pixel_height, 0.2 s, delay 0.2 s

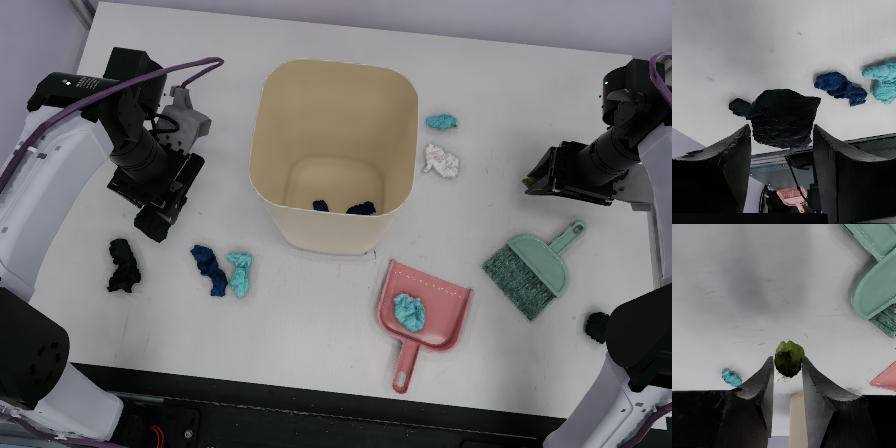R 348 668 262, 0 100 0, -28 0 -96, 23. L -266 644 211, 0 100 0, 90 0 -44, 57. Camera 746, 1 96 28, 100 -2 0

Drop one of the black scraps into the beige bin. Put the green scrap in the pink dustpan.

R529197079497489500495 L162201133507499495495
